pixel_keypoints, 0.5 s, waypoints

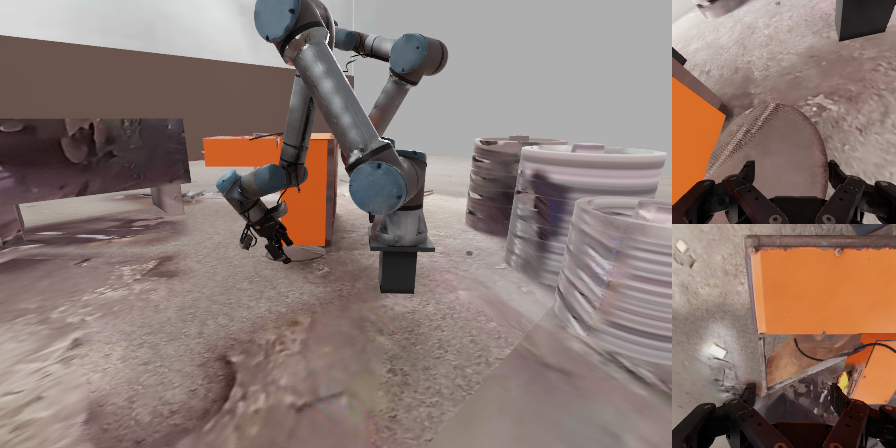R -168 -576 1460, -47 84 28, -5 29 -95, 88. L -151 98 1077, 49 72 50, 3 56 -83, 88. Camera 453, 0 -95 -30

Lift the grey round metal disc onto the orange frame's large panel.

L432504495453558503455525499
